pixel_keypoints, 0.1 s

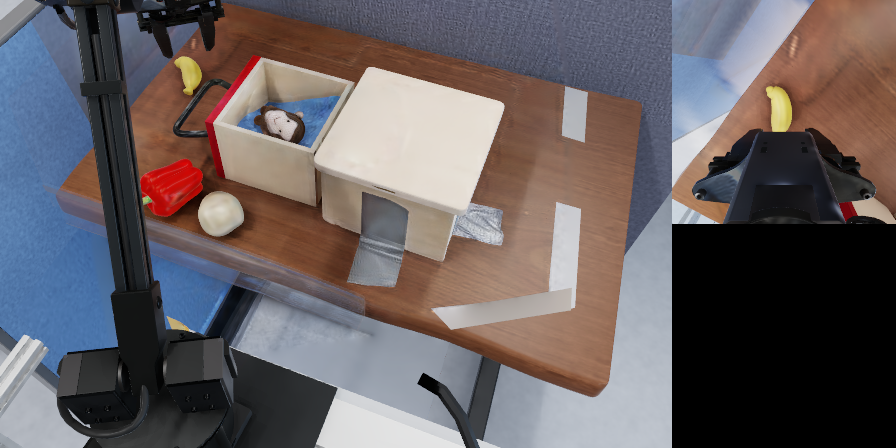R -180 -221 716, -1 59 81, 95 -24 19, 42. Camera 520, 0 -58 -81

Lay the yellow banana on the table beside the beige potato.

R330116511324243509378228510
